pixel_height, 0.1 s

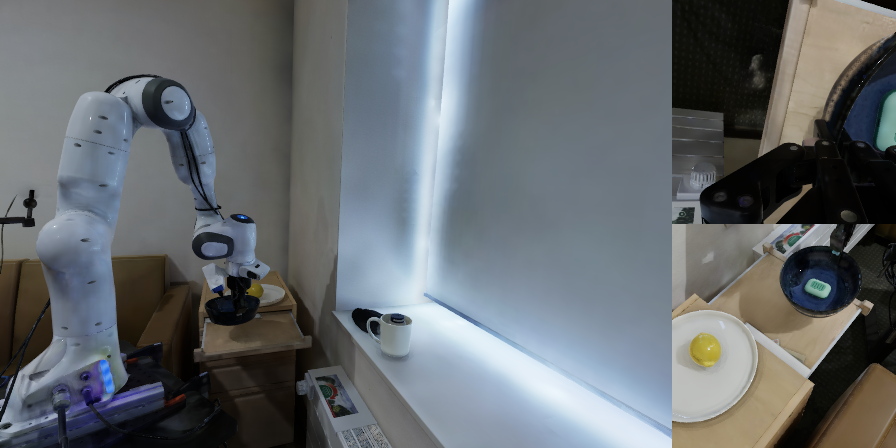R -312 448 1042, -12 97 22, -46 -25 85, 8. Camera 568, 0 13 99, 100 -2 0

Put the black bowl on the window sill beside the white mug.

R238317118500500500492
